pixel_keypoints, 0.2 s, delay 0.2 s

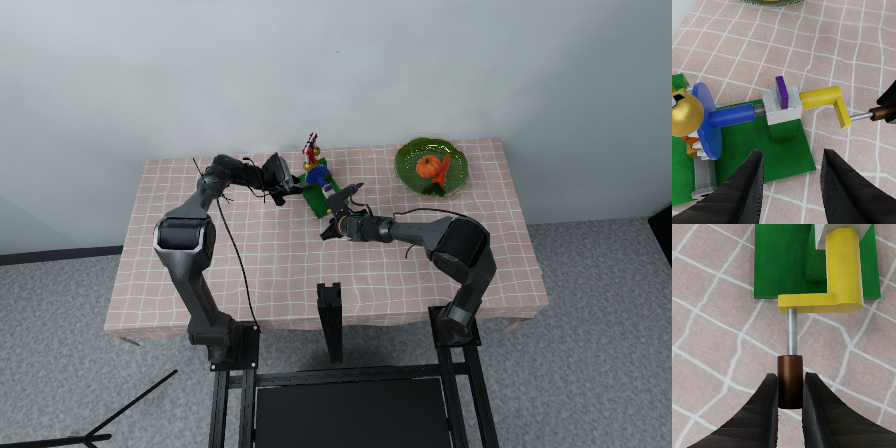R 7 -1 1046, -21 -2 98, 85 -49 17, 13. L -112 -108 1015, 75 9 66, 29 85 -45, 29. Camera 1011, -2 -46 -89

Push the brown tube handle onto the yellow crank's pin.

R511498503499499504504493501 L423433500463456498459431502
